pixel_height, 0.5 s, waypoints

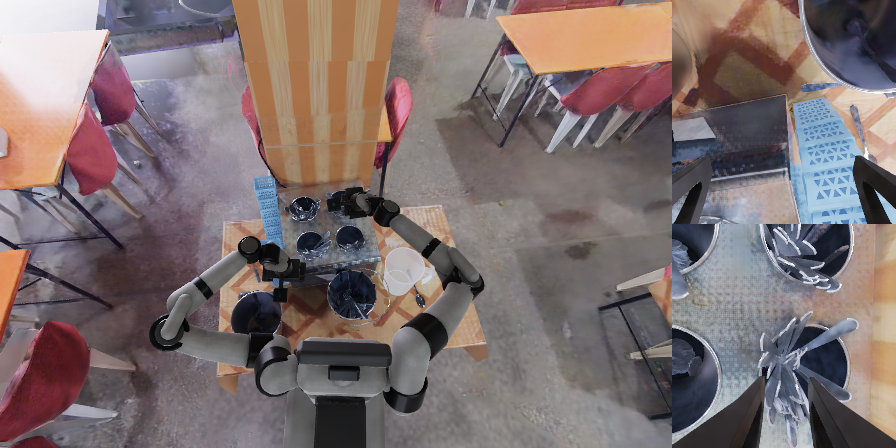R 45 1054 672, -45 83 33, -17 -44 88, 27. L -149 1130 434, -1 100 1, -100 -1 2, 89. Camera 1398, 1 87 50, 100 -2 0

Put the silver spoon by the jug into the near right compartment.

R358214335514492485505 L286278268500500500501
